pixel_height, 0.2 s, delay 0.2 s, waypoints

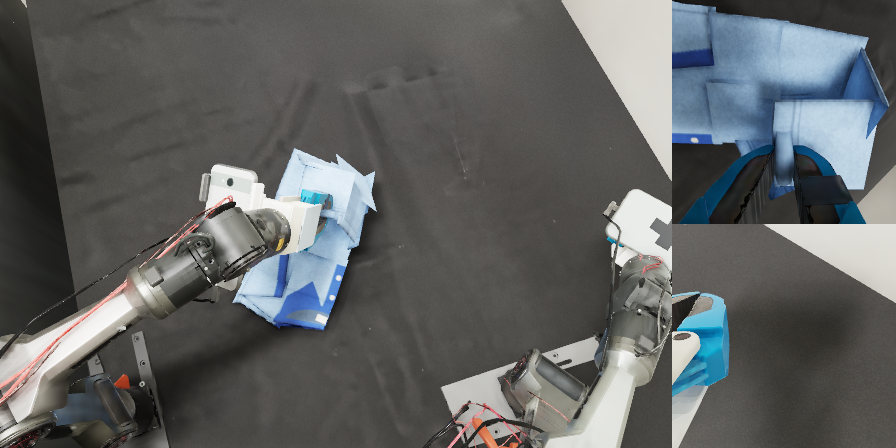R 475 864 286, 46 70 54, 78 -4 -62, 0. L -28 781 291, 27 88 39, 24 -46 86, 11. Camera 952, -1 94 33, 100 1 0

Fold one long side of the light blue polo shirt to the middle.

R629231088500499500500 L337199219517521502493
